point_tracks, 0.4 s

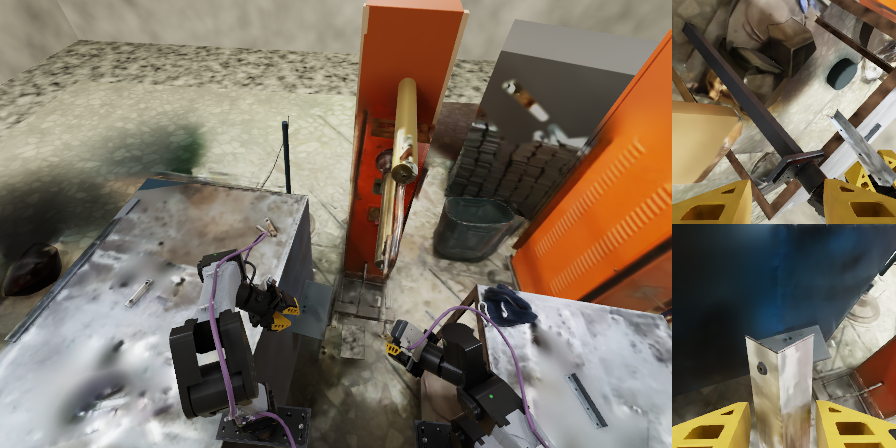R 137 276 725, -67 -12 73, 52 -78 36, 26. L -112 229 752, 70 49 53, 62 -78 -10, 27. Camera 852, 2 -65 -76
0: (439.4, 361.7, 0.638)
1: (388.7, 347.9, 0.717)
2: (397.5, 330.5, 0.734)
10: (249.9, 299.0, 0.688)
11: (296.6, 309.0, 0.749)
12: (285.1, 323.3, 0.754)

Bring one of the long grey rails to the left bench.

0: (418.1, 354.8, 0.643)
1: (367.0, 337.7, 0.706)
2: (369.5, 329.2, 0.709)
10: (249.9, 299.0, 0.689)
11: (296.5, 309.0, 0.750)
12: (285.1, 323.2, 0.754)
